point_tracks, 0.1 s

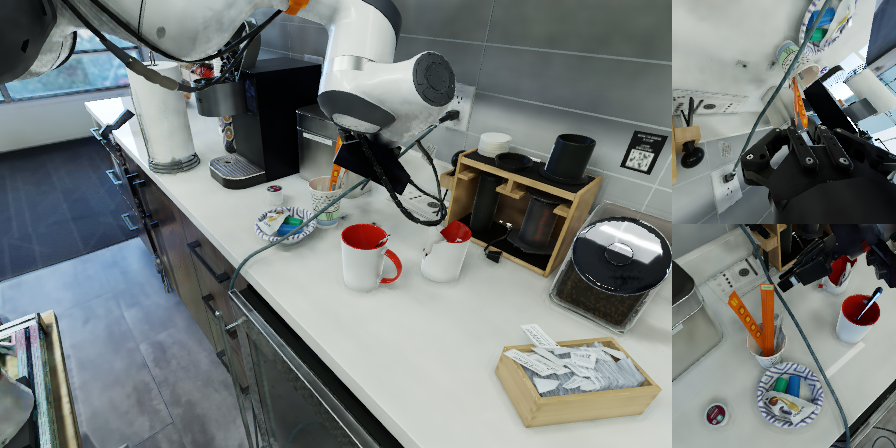R 49 -162 791, -22 6 97, -90 -41 -17, 29. Camera 507, 0 -84 -54
0: (376.5, 132.8, 0.674)
1: (368.4, 154.8, 0.795)
2: (348.7, 144.8, 0.786)

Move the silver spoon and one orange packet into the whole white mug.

0: (370.5, 138.1, 0.713)
1: (362.6, 158.4, 0.833)
2: (343.6, 149.1, 0.824)
